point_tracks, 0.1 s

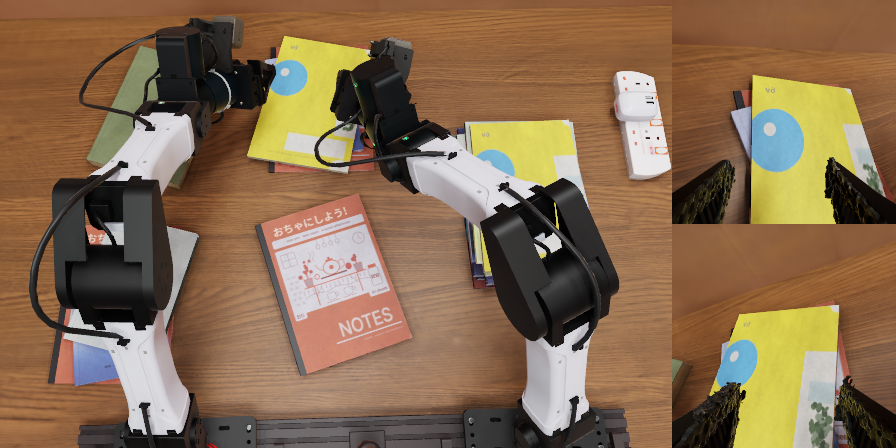R 35 -225 900, -23 -59 77, 93 11 36, 52. L -131 -248 916, 45 -47 76, 89 15 -43, 51. Camera 897, 0 -32 -95
0: (379.5, 116.2, 0.807)
1: (336.7, 77.9, 0.887)
2: (378.1, 87.2, 0.913)
10: (209.3, 93.0, 0.825)
11: (273.8, 71.8, 0.901)
12: (237.2, 70.1, 0.931)

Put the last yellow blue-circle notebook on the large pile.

0: (376.3, 122.7, 0.821)
1: (336.8, 85.0, 0.903)
2: (377.0, 94.7, 0.927)
10: (213.2, 96.7, 0.834)
11: (278.6, 76.6, 0.908)
12: (243.4, 74.4, 0.940)
